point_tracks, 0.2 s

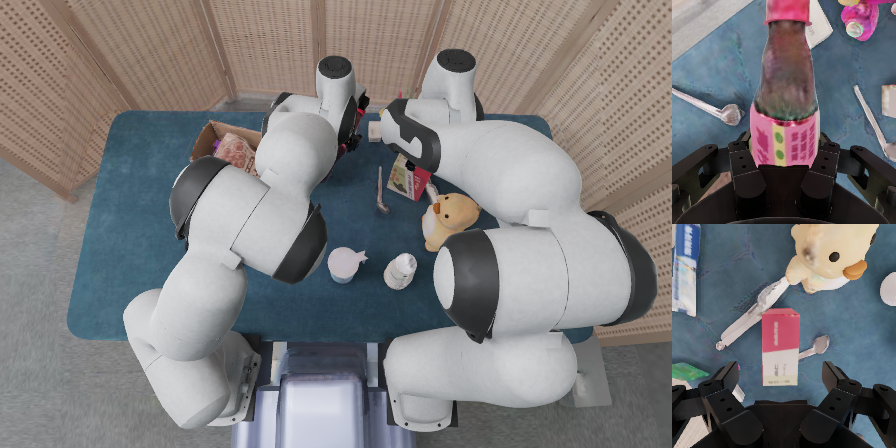R 211 -179 1002, -1 34 94, -48 82 -31, 85. L 9 -232 1118, 3 28 96, 83 53 -18, 55. Camera 1081, 1 -35 -94
0: (429.4, 127.1, 0.890)
1: (427.0, 138.7, 1.018)
2: (409.9, 170.1, 0.986)
10: (337.8, 120.2, 1.003)
11: (349.9, 149.0, 1.111)
12: (328.2, 136.2, 1.125)

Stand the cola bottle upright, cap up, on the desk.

10: (328.1, 132.5, 0.974)
11: (339.8, 152.5, 1.088)
12: (329.9, 145.7, 1.095)
